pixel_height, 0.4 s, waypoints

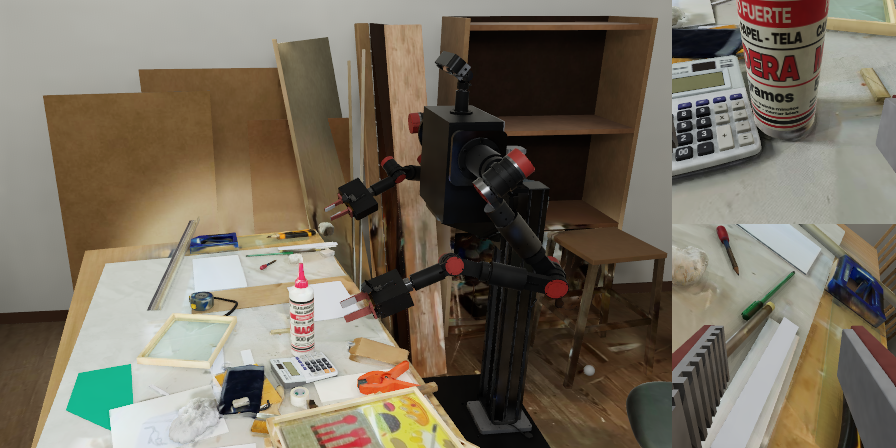R -19 715 2078, -87 36 -34, -49 -49 72, 38. L 30 735 1374, -92 37 -12, -12 2 99, 70. Camera 849, 0 34 94, 100 0 0

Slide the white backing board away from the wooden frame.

R343205164514482522501 L348310114
